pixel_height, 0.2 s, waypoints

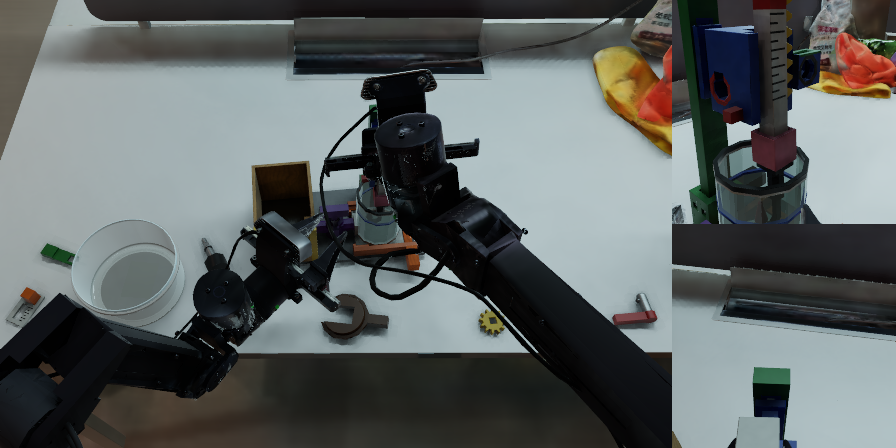R 63 566 477, -11 39 91, 99 0 12, 14. L -14 701 409, 67 -4 74, 74 -4 -68, 40. Camera 852, 0 86 51, 100 0 0

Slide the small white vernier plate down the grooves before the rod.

R391134286504499500486 L328230152499501501499
